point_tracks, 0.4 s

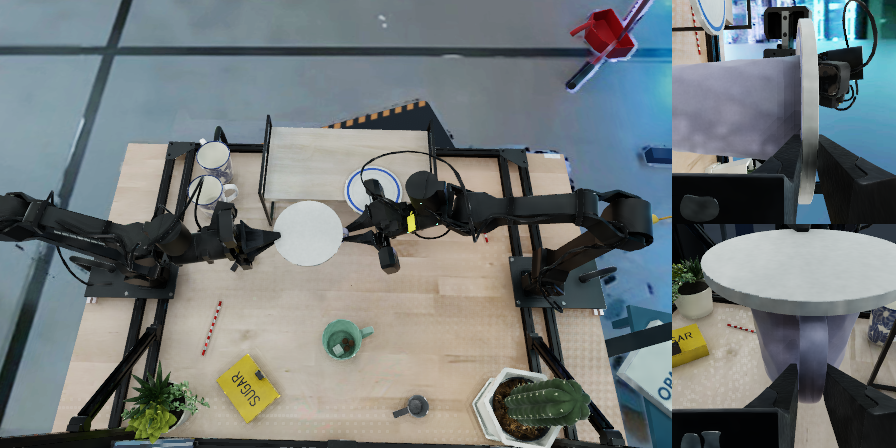R 22 22 858, -93 26 26, -15 -92 37, 12. L -117 26 815, 99 -13 6, 0 -37 -93, 7. Camera 1026, 0 -40 -92
0: (404.7, 219.6, 0.826)
1: (348.3, 242.4, 0.852)
2: (345.7, 227.6, 0.864)
10: (212.4, 246.3, 0.808)
11: (274.2, 235.2, 0.802)
12: (276.1, 240.1, 0.828)

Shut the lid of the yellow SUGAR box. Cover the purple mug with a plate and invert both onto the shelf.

0: (405.3, 221.6, 0.826)
1: (346.7, 232.0, 0.861)
2: (345.5, 222.3, 0.859)
10: (212.4, 246.7, 0.807)
11: (274.8, 238.1, 0.804)
12: (275.6, 237.0, 0.824)
